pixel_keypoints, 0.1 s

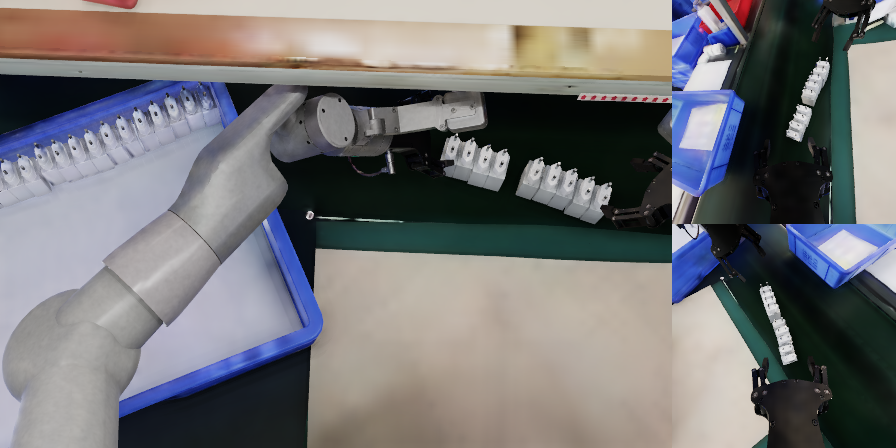R 373 -45 1057, -55 -14 82, 58 -77 26, 71. L 133 -117 1079, 64 -7 77, 16 99 -5, 71. Camera 1102, 0 -32 -95

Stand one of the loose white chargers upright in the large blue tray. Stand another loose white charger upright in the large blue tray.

R868461501774488501807407502 L553359501611414501601313501
